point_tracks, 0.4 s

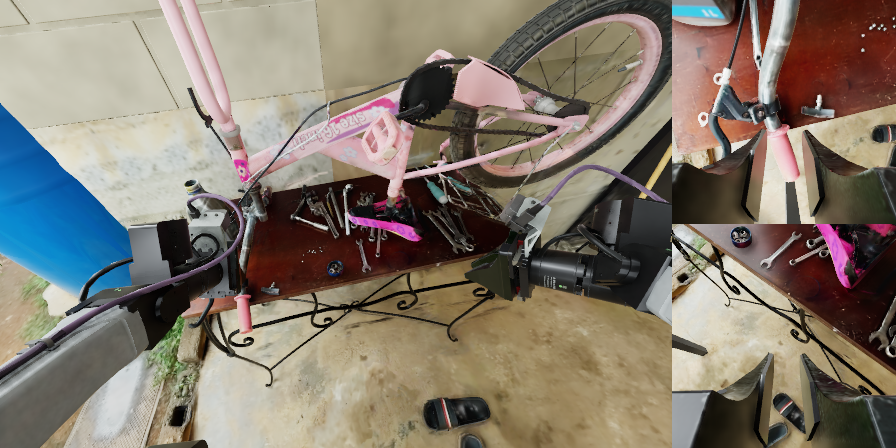R 254 83 464, -66 -10 75, 65 -57 49, 23. L -218 110 539, 8 -11 99, 100 -1 -8, 32. Camera 558, -7 -69 -72
0: (561.7, 288.5, 0.374)
1: (470.4, 277.2, 0.453)
2: (479.4, 261.6, 0.475)
10: (198.6, 298.2, 0.420)
11: (245.1, 276.0, 0.537)
12: (221.8, 275.9, 0.541)

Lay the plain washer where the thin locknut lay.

0: (561.6, 288.4, 0.374)
1: (470.3, 277.3, 0.453)
2: (479.4, 261.6, 0.475)
10: (144.8, 275.7, 0.464)
11: (214.8, 266.2, 0.552)
12: (201.7, 254.9, 0.576)
